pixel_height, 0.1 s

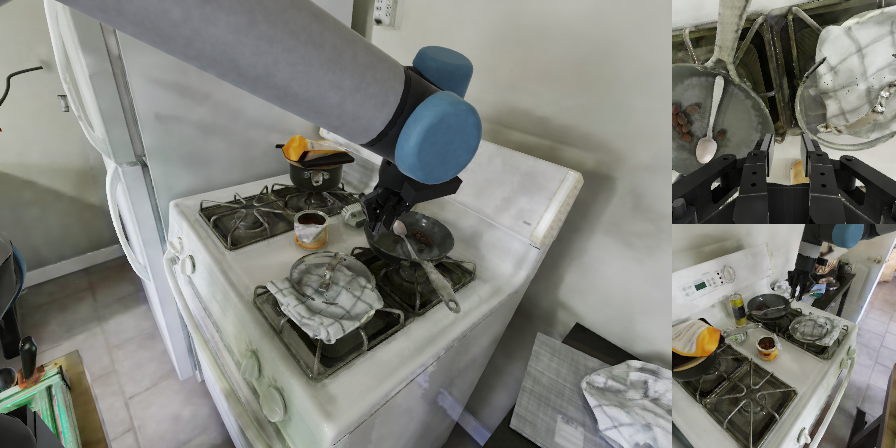R 112 324 522, -10 97 24, -88 3 -48, 26. Camera 492, 4 54 84, 100 -7 0

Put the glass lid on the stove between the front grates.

R369225166499446495499
